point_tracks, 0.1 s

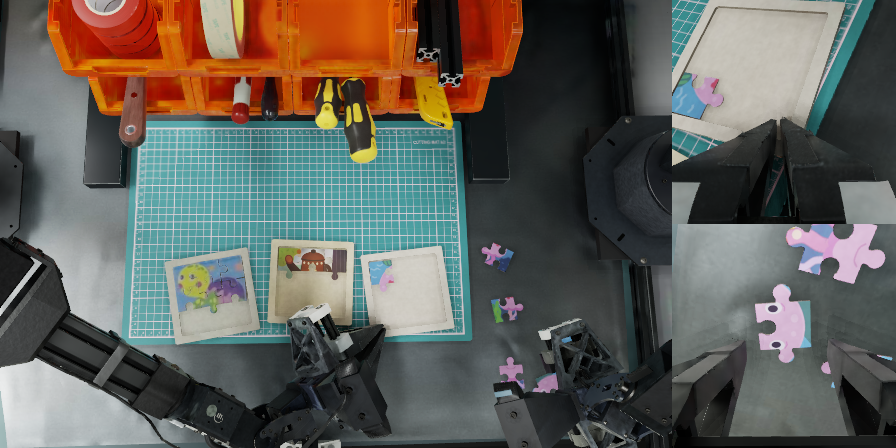R 279 198 746, -2 18 98, -32 -93 16, 42. L 49 138 760, 66 -41 63, 43 89 13, 0. Camera 790, 3 -19 -98
0: (605.6, 392.9, 0.628)
1: (570.4, 408.2, 0.741)
2: (551.5, 359.2, 0.751)
10: (309.2, 387.9, 0.685)
11: (378.2, 340.0, 0.762)
12: (371.5, 326.2, 0.759)

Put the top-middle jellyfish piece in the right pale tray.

0: (608.2, 396.5, 0.629)
1: (572.7, 411.1, 0.742)
2: (553.7, 362.4, 0.752)
10: (308.3, 387.0, 0.689)
11: (376.0, 339.7, 0.767)
12: (369.5, 326.0, 0.765)
